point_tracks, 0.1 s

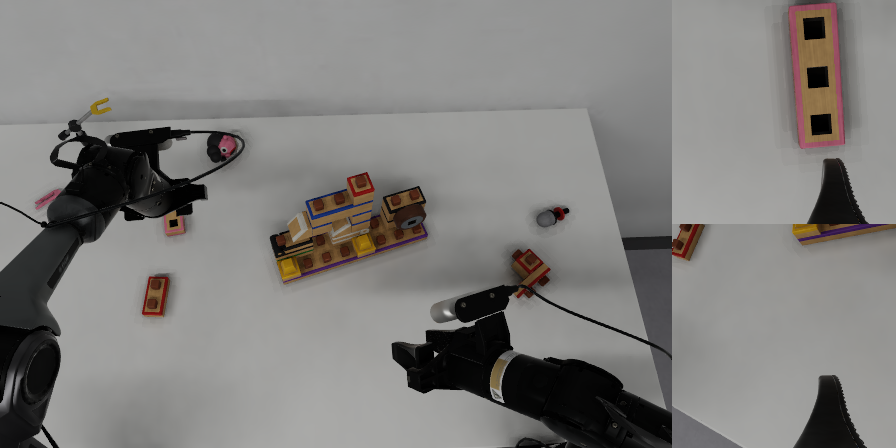R 101 150 677, -57 -6 82, 82 -15 56, 49. L -257 -28 842, -1 15 99, 99 -10 3, 44. Camera 853, 1 -43 -90
0: (495.5, 372.2, 0.579)
1: (395.9, 353.1, 0.658)
2: (437.0, 337.7, 0.696)
10: (143.0, 189.4, 0.724)
11: (190.1, 203.9, 0.843)
12: (148.8, 208.2, 0.842)

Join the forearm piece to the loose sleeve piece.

0: (494.6, 371.2, 0.577)
1: (394.0, 351.9, 0.654)
2: (435.0, 336.3, 0.694)
10: (142.4, 190.3, 0.746)
11: (185.5, 204.8, 0.867)
12: (145.5, 211.0, 0.862)
